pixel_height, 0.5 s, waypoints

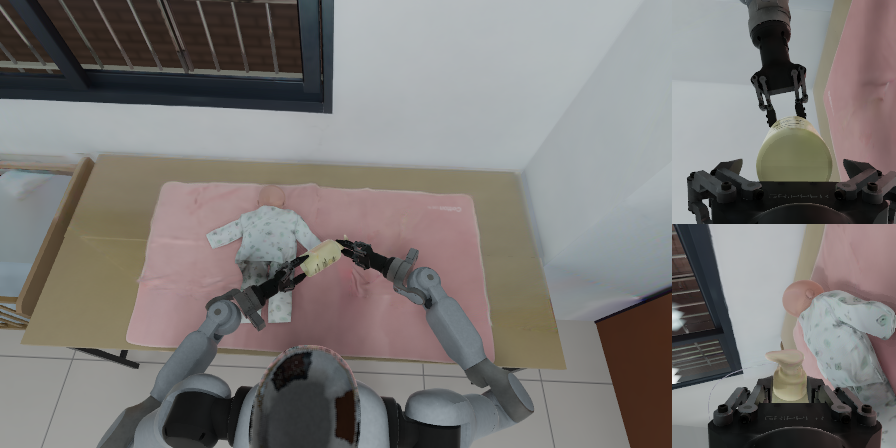R 29 1117 526, -83 22 51, 9 96 -26, 33. L -65 1107 455, 80 9 59, -3 99 -11, 102. Camera 1333, 1 88 47, 100 -2 0

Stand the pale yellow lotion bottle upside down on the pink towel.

R339245216500500500467 L311263225500500500459
